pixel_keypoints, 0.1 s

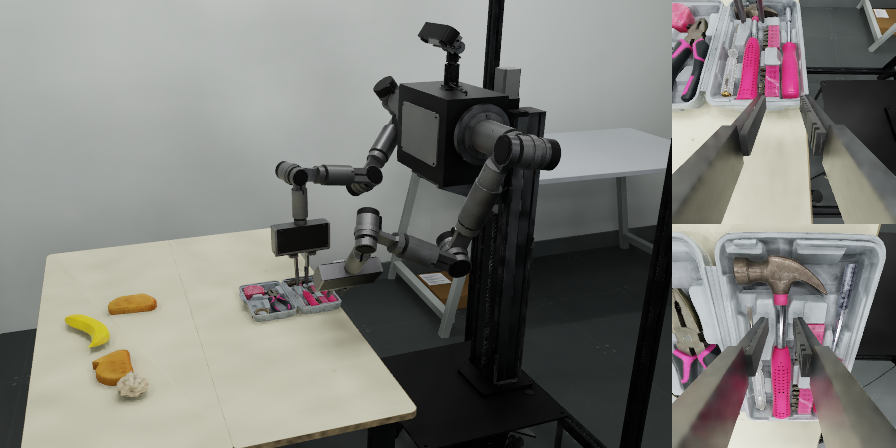R -97 162 1990, 1 94 34, 94 -13 33, 21. L -2 184 1854, -23 44 87, 94 -12 31, 28. Camera 872, 0 -94 -34

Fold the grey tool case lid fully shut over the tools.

R465523498457584497477578500 L510578500509601501490605499
